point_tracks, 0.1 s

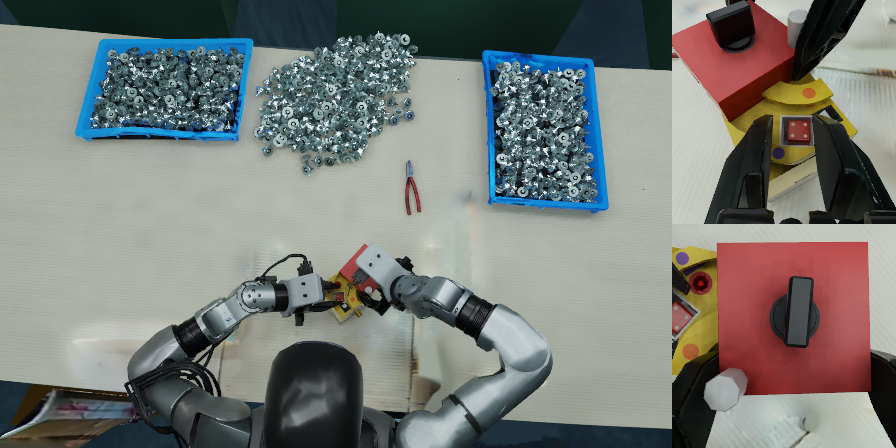R 75 103 1068, -36 -7 93, 69 -69 22, 72. L 0 132 1059, 87 3 49, 12 96 -27, 23. Camera 1158, 1 -31 -95
0: (407.2, 291.2, 0.957)
1: (359.2, 297.6, 1.058)
2: (392.9, 262.2, 1.078)
10: (275.6, 297.8, 1.000)
11: (337.1, 307.1, 1.053)
12: (334.4, 284.1, 1.064)

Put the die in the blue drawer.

0: (407.1, 291.1, 0.957)
1: (366.7, 289.5, 1.062)
2: (385.4, 269.8, 1.074)
10: (275.7, 298.2, 0.999)
11: (337.6, 309.7, 1.051)
12: (334.5, 283.0, 1.064)
